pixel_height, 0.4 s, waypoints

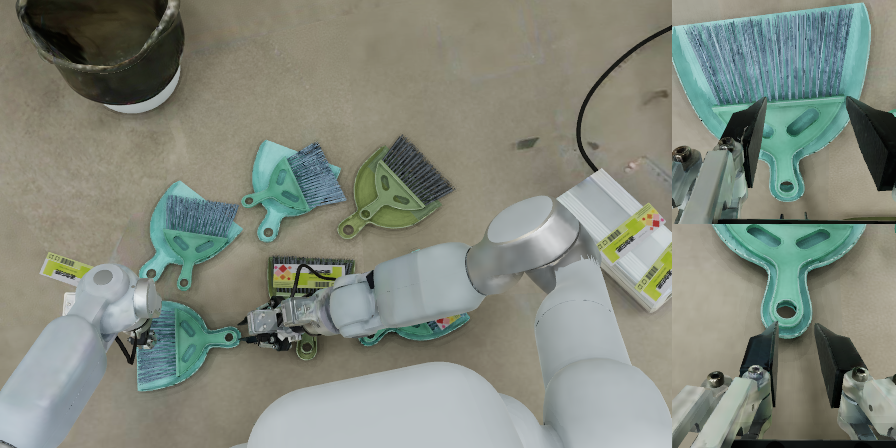R -171 1426 167, -71 71 -3, -9 -4 100, 24. L -325 1390 174, -3 100 -2, 4 2 100, 49. Camera 1473, 0 97 25, 100 0 0

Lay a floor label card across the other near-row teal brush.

R301289095518486474494 L089284090502525510507
